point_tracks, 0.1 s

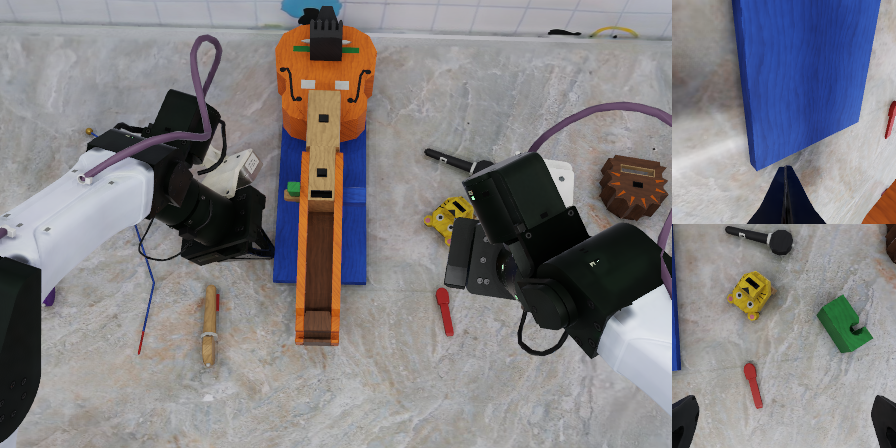R 179 32 746, 7 -7 100, 99 14 -6, 91. L -83 31 873, 57 38 73, 82 -24 -52, 0. Camera 841, 2 -47 -88
0: (534.3, 270.5, 0.627)
1: (456.6, 247.2, 0.749)
2: (565.6, 262.8, 0.743)
10: (195.6, 210.3, 0.786)
11: (273.2, 248.1, 0.868)
12: (260.3, 251.9, 0.878)

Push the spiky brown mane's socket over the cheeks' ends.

0: (583.5, 243.5, 0.659)
1: (493.2, 245.7, 0.779)
2: (598.0, 251.8, 0.778)
10: (193.6, 208.6, 0.781)
11: (272.3, 245.6, 0.863)
12: (259.4, 249.4, 0.874)
